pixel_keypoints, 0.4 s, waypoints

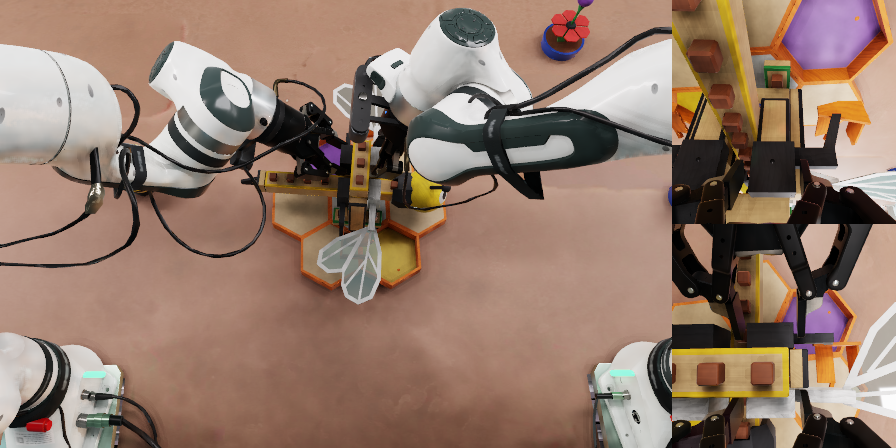R 77 -117 977, -24 34 91, 8 -93 36, 52. L 8 -120 983, 71 29 64, 6 -93 35, 51. Camera 1042, -2 -36 -93

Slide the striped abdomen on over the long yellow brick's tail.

R573333462548414466550361467 L436346474490360477487417475
